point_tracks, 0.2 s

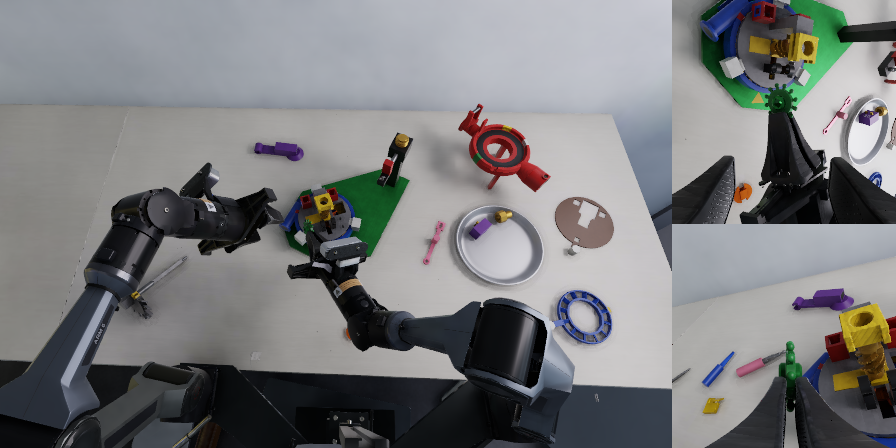R -46 28 787, -47 -65 60, 85 -14 51, 5. L -123 3 680, 50 7 86, 75 -54 -39, 52. Camera 871, 0 -42 -91
0: (341.9, 282.5, 0.716)
1: (307.6, 239.1, 0.781)
2: (318.7, 237.1, 0.794)
10: (210.6, 220.1, 0.577)
11: (278.9, 214.2, 0.666)
12: (250.7, 236.7, 0.694)

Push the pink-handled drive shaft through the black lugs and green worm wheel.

0: (349.8, 283.0, 0.756)
1: (326.3, 240.3, 0.835)
2: (335.3, 237.8, 0.838)
10: (211.9, 232.0, 0.578)
11: (282.2, 214.9, 0.658)
12: (252.6, 225.0, 0.698)
